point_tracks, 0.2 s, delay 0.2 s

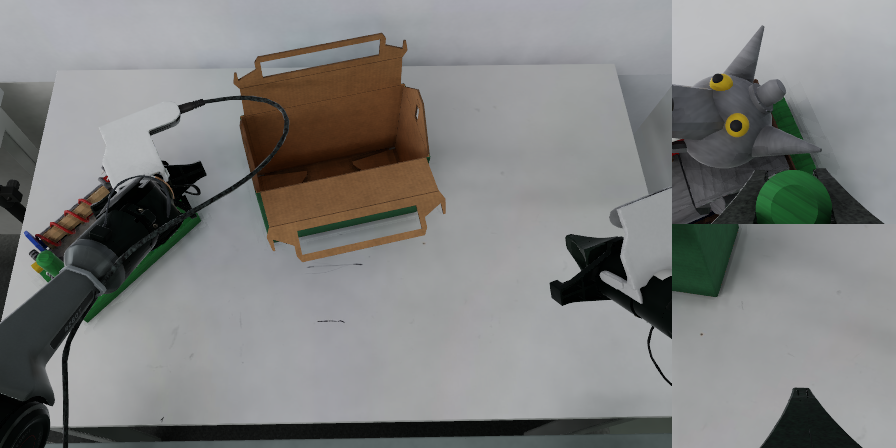R 279 27 699, -26 -34 90, 93 -34 14, 0. L -253 -55 825, -26 -18 95, 90 -40 17, 22. Camera 850, -1 -42 -91
0: (651.9, 292.4, 0.591)
1: (568.2, 250.1, 0.698)
2: (583.3, 244.1, 0.701)
10: (148.9, 196.3, 0.712)
11: (166.3, 178.2, 0.829)
12: (137.2, 190.2, 0.822)

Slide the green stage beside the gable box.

0: (652.0, 292.5, 0.591)
1: (568.3, 250.2, 0.698)
2: (583.3, 244.2, 0.700)
10: (159.9, 221.6, 0.702)
11: (174.9, 202.1, 0.819)
12: (152.6, 210.2, 0.814)
